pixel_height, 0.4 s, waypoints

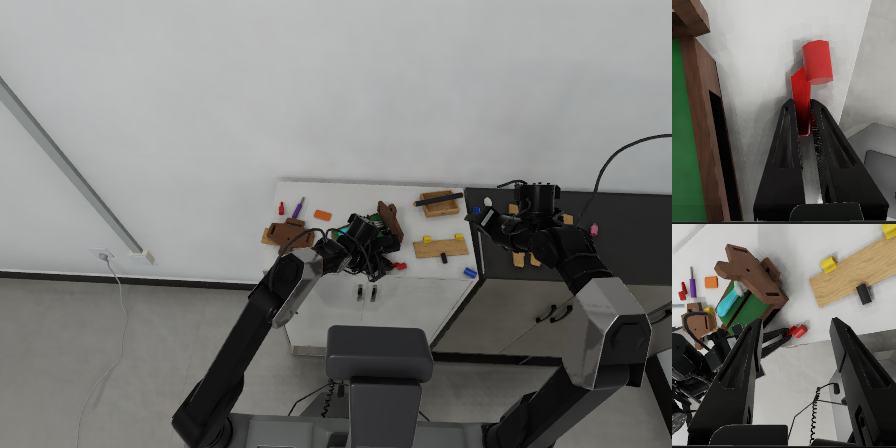R 316 708 480, -32 70 64, 75 60 -27, 44. L 146 916 484, 70 69 18, 25 0 -97, 10. Camera 927, 0 83 56, 100 0 0

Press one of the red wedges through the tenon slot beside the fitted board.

R475224220500500500501 L393257054507496495490
